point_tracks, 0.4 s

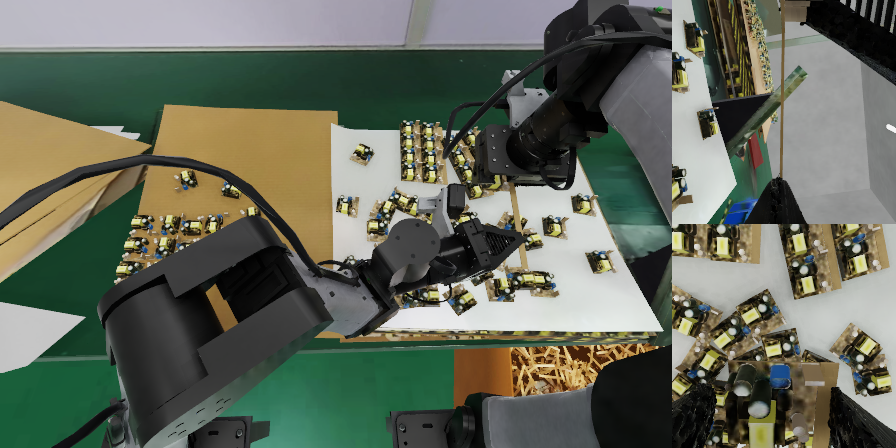R 237 -69 484, 2 24 97, 100 5 -3, 59. L 252 21 462, 96 -26 11, 2 -34 -94, 1. Camera 523, 1 -49 -87
0: (545.7, 137.0, 0.367)
1: (469.7, 176.2, 0.485)
2: (523.7, 178.4, 0.483)
10: (435.8, 262.1, 0.449)
11: (518.7, 236.9, 0.452)
12: (510.7, 241.5, 0.472)

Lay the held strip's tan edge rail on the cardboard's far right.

0: (547.2, 134.9, 0.361)
1: (469.2, 173.4, 0.479)
2: (523.6, 176.1, 0.477)
10: (436.4, 263.0, 0.450)
11: (518.5, 237.8, 0.455)
12: (511.0, 242.0, 0.473)
